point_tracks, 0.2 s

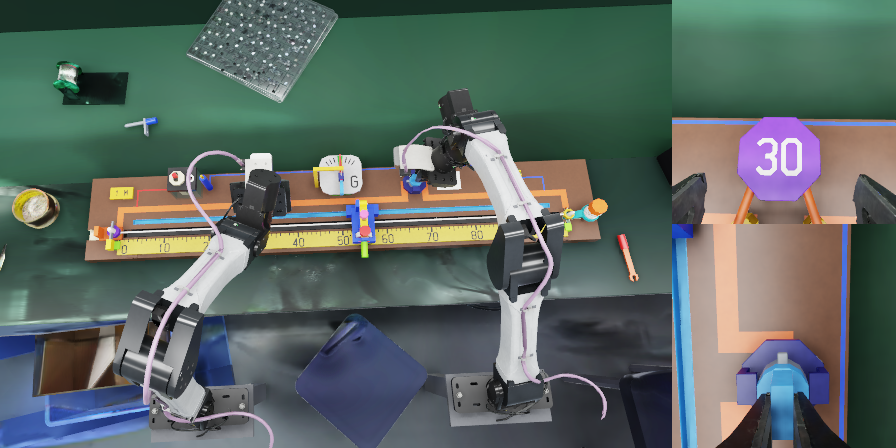R 187 -107 1076, -35 26 90, -4 -96 27, 9. L -157 -85 1048, -4 -49 87, 100 -4 2, 69. Camera 1084, 0 -27 -96
0: (450.5, 155.0, 0.969)
1: (420.7, 182.3, 1.072)
2: (419.5, 169.9, 1.080)
10: (258.2, 210.8, 0.943)
11: (284.3, 184.2, 1.049)
12: (243.4, 185.9, 1.047)

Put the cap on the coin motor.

0: (443.7, 154.6, 0.966)
1: (419.9, 180.2, 1.075)
2: (419.2, 171.8, 1.080)
10: (258.1, 210.8, 0.943)
11: (284.2, 184.3, 1.049)
12: (243.4, 185.9, 1.047)
